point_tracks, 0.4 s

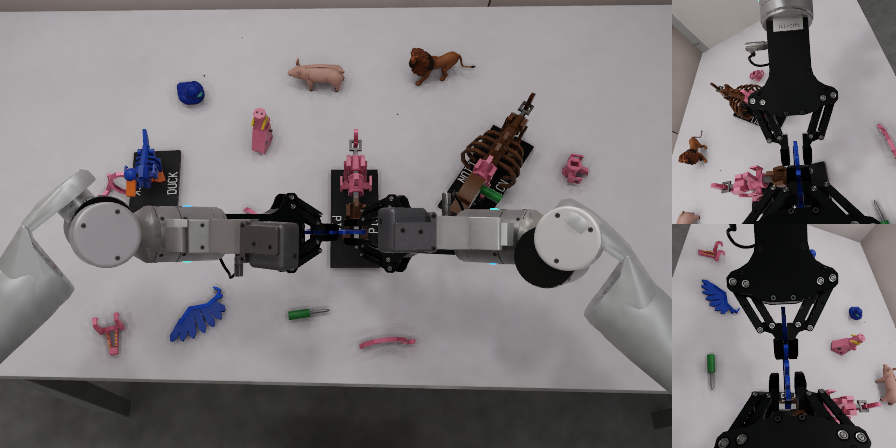R 22 10 736, -82 -2 57, 1 -100 -1, 15. L -7 10 721, 84 0 54, -1 100 2, 4. Camera 848, -1 -41 -91
0: (445.1, 235.0, 0.668)
1: (353.6, 246.6, 0.736)
2: (354.0, 218.0, 0.736)
10: (236.3, 233.4, 0.656)
11: (330.2, 242.4, 0.721)
12: (330.4, 222.3, 0.720)

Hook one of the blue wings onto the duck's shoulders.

0: (435.7, 234.7, 0.674)
1: (345.9, 246.1, 0.742)
2: (346.3, 217.8, 0.742)
10: (236.3, 233.4, 0.656)
11: (330.2, 240.7, 0.721)
12: (330.3, 223.9, 0.720)
